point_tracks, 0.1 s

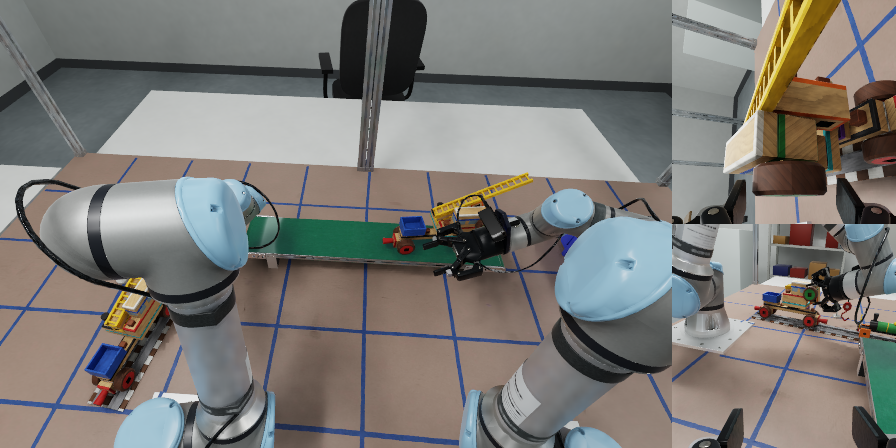R 227 86 838, -94 32 12, -19 -78 60, 72. L -419 152 867, -66 73 -17, 8 29 95, 64. Camera 897, 1 -67 -74
0: (479.4, 244.3, 0.824)
1: (437.0, 276.2, 0.811)
2: (423.7, 244.1, 0.866)
10: (202.9, 249.2, 0.888)
11: (176.8, 287.0, 0.908)
12: (158.6, 282.8, 0.827)

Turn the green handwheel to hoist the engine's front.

0: (479.5, 244.3, 0.824)
1: (437.1, 276.2, 0.811)
2: (423.8, 244.1, 0.866)
10: (201.3, 250.4, 0.886)
11: (175.2, 288.5, 0.906)
12: (156.8, 284.3, 0.826)
